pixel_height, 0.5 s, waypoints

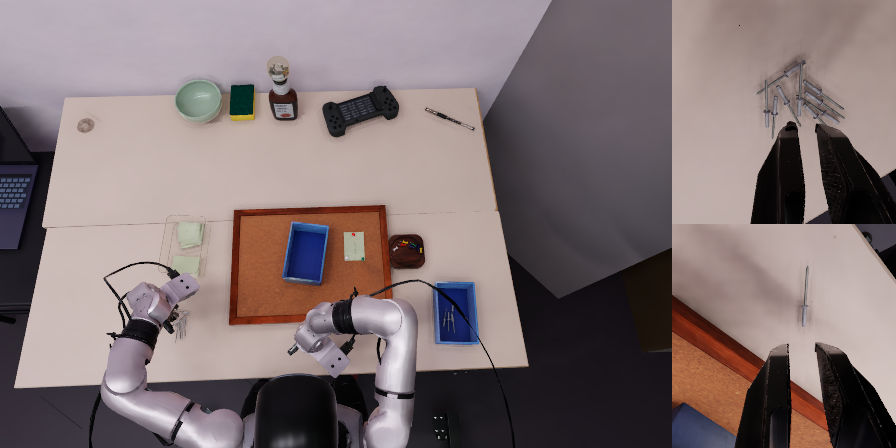R -42 1070 116, 1 100 1, -69 1 -73, 15. L -368 1068 177, 0 100 -2, 70 -2 -71, 10. Camera 1130, 1 94 35, 100 -1 0

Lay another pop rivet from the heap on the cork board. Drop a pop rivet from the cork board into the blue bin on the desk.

R311347009499503500501 L184315017500500500499
